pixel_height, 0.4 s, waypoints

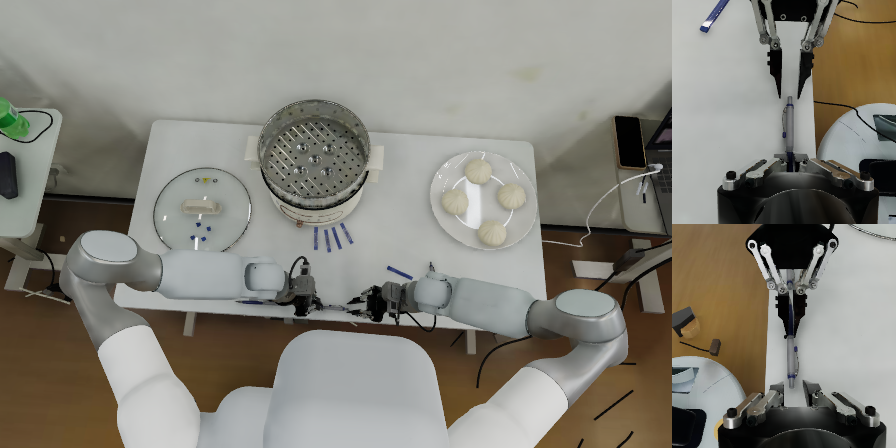R 57 1363 274, -64 77 5, 7 -1 100, 21. L -24 1369 278, 43 90 -2, -6 1 -100, 8. Camera 1381, 1 93 35, 100 -1 0

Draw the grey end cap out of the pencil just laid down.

R348308010500500500502 L321307012499500501492
